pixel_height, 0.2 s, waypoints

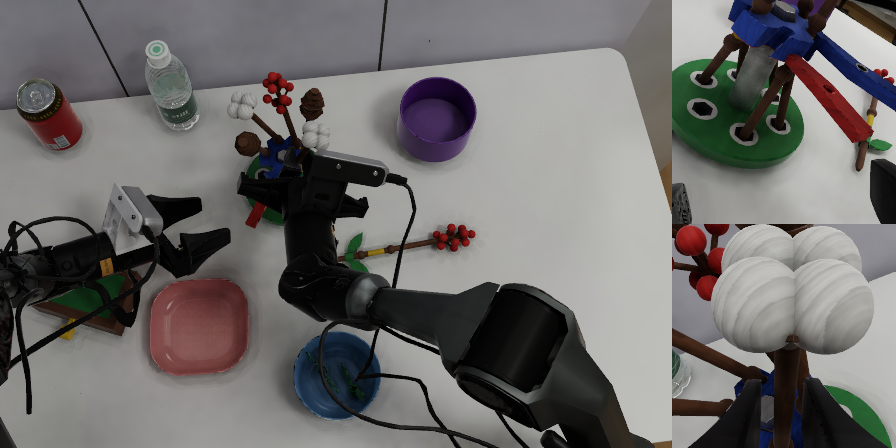R -48 874 420, -12 42 90, 93 37 -5, 19. L -175 946 362, 84 32 44, 55 -47 -70, 85. Camera 1018, 0 94 35, 100 0 0

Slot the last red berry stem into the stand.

R299161146500500500501 L207221072500500500499
